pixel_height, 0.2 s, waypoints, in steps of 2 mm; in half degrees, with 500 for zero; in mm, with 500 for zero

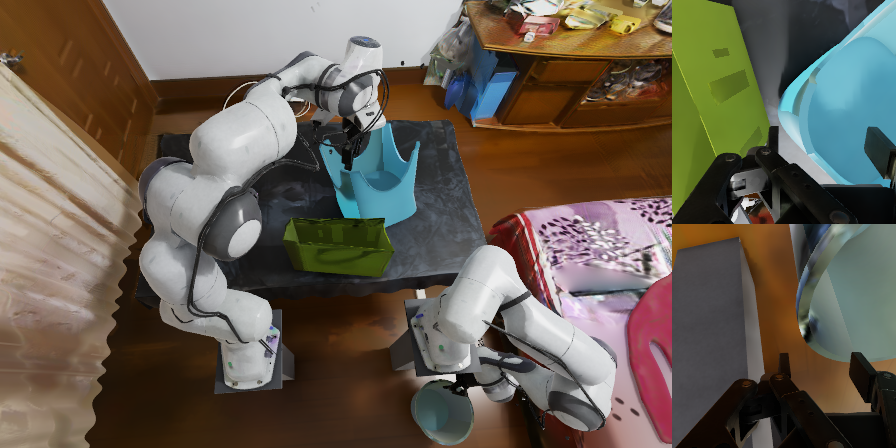R 450 1532 66, -57 82 -7, -7 -13 -99, 50. L 46 792 624, -5 99 -15, 34 16 93, 68. Camera 1842, 0 89 46, 100 0 0

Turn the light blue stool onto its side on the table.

R445380155500500500501 L352160526501500501500
